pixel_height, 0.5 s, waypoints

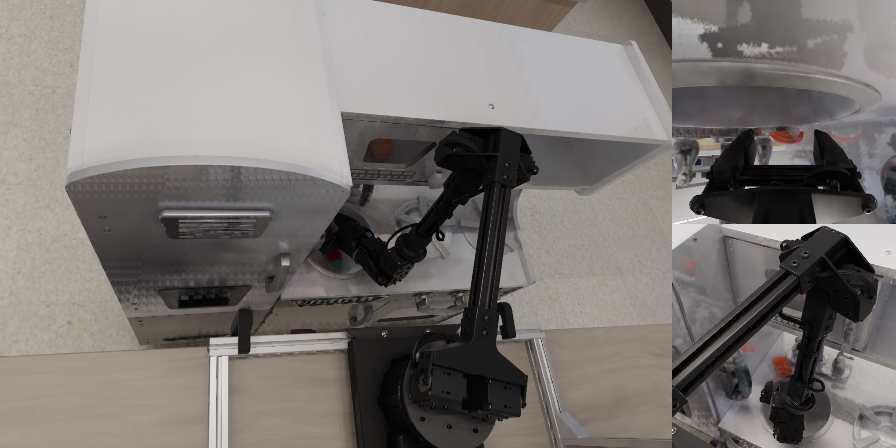R 204 703 335, -50 53 68, -82 -4 -57, 52. Camera 729, 27 86 42, 95 -30 0

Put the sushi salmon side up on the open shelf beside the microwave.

R331218037506500500501
